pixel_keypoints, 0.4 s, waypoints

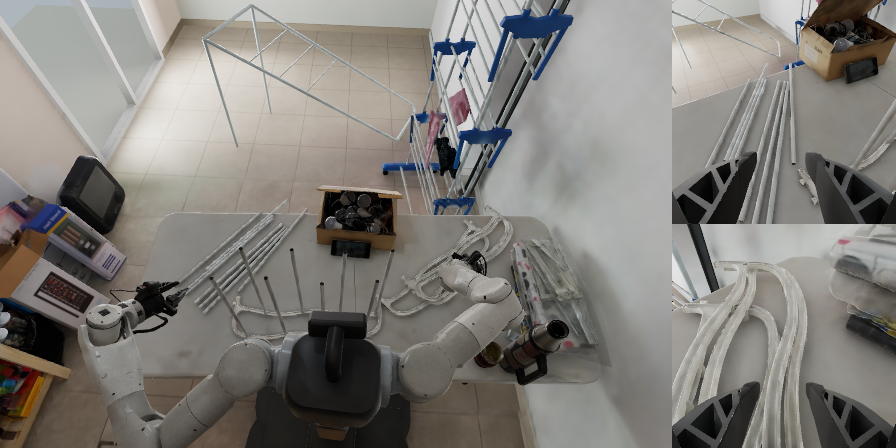R 556 156 1459, 59 -13 80, 67 63 -40, 36. L -497 204 1149, 42 -25 87, 85 45 -28, 36. Camera 1379, 1 -56 -83

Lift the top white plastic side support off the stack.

R624571518627555516636566520 L312621500350601501339590499
